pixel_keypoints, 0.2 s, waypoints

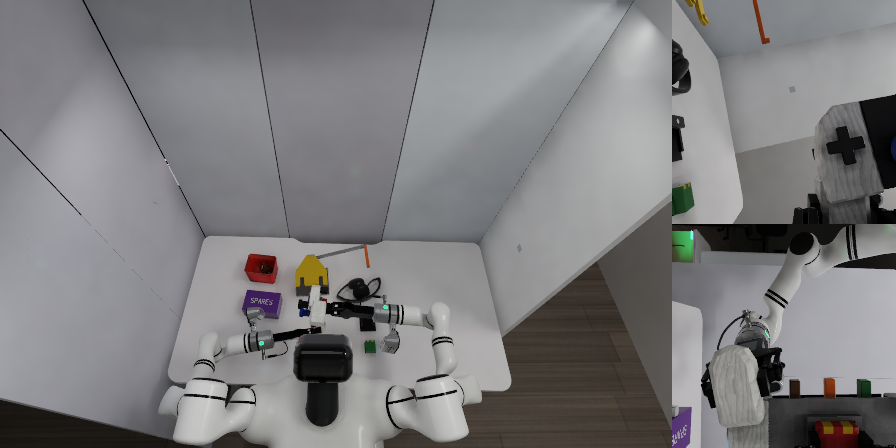R -24 253 1083, -100 -9 1, 4 -54 -84, 33. L -58 334 1130, 99 -15 6, 0 -37 -93, 37. Camera 1337, 1 -57 -82

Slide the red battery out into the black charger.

R532630502492625489492622515 L443669500481659516482660485
